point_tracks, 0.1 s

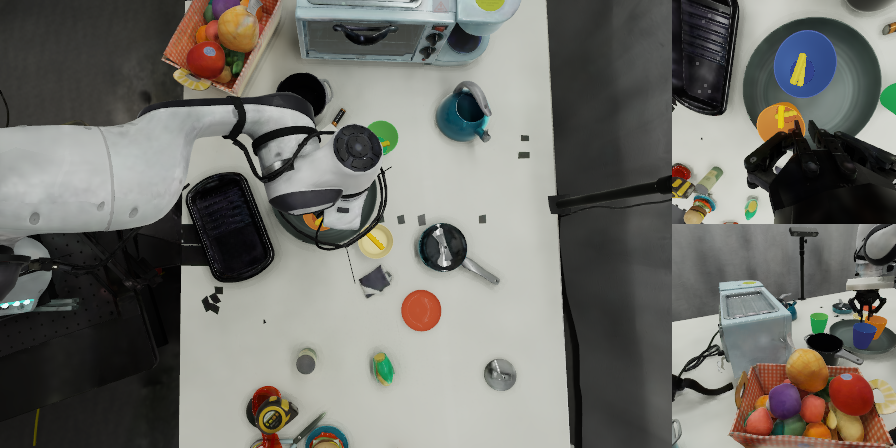R -4 -47 864, -10 16 98, 75 -64 18, 20. Camera 938, 0 -7 -100
0: (340.2, 189.1, 0.746)
1: (327.5, 208.4, 0.860)
2: (341.0, 197.0, 0.867)

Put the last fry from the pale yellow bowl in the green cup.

0: (340.9, 186.3, 0.710)
1: (329.6, 209.9, 0.824)
2: (345.9, 195.6, 0.832)
